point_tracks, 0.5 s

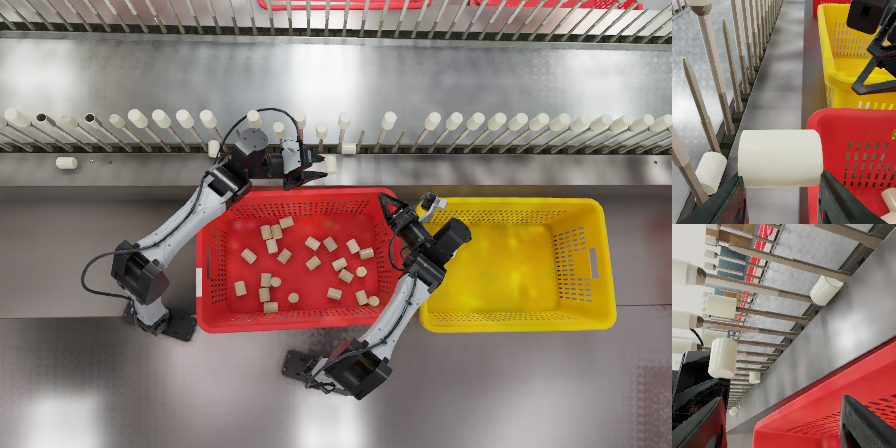R 120 -56 964, -58 -75 33, 30 18 94, 56. L -36 -136 952, 94 -5 34, 12 98 -18, 36. Camera 1081, 6 -17 -98
0: (418.3, 238.7, 0.925)
1: (383.2, 196.8, 0.929)
2: (388.9, 204.4, 1.000)
10: (270.6, 166.6, 0.911)
11: (322.2, 177.9, 0.947)
12: (319.6, 155.4, 0.957)

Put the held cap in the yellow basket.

0: (383.7, 223.5, 0.930)
1: (351.1, 180.4, 0.907)
2: (348.0, 190.2, 0.981)
10: (270.5, 166.5, 0.911)
11: (322.1, 176.9, 0.948)
12: (319.7, 156.3, 0.957)
